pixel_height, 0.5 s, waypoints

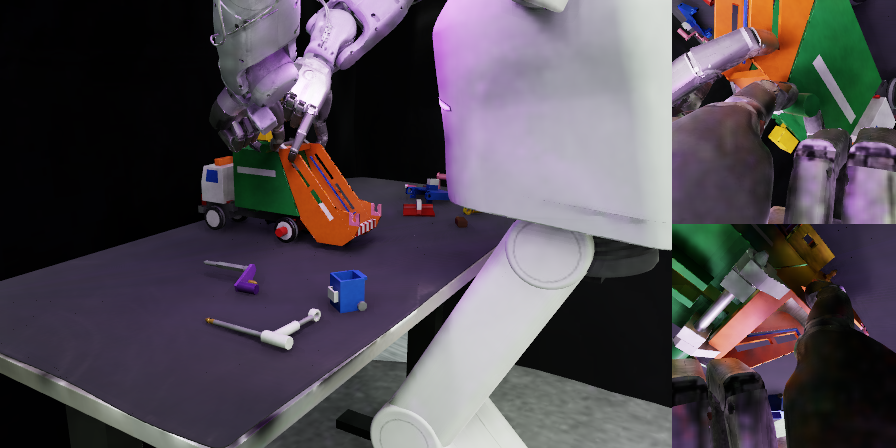R -63 167 1151, -19 97 12, 53 -1 85, 82, tips -50 -49 203, -52 -147 200, -18 -75 99, 1 -78 91, 19 -87 80. L -122 158 1113, 35 83 44, -89 15 43, 13, tips -39 85 193, -39 107 194, -17 75 101, 3 76 93, 21 82 84. Camera 338, 0 26 97, 100 0 0

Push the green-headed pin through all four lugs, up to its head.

R302149171500500500504t500501500i500500500 L268147180500500500516t500499500i500500500
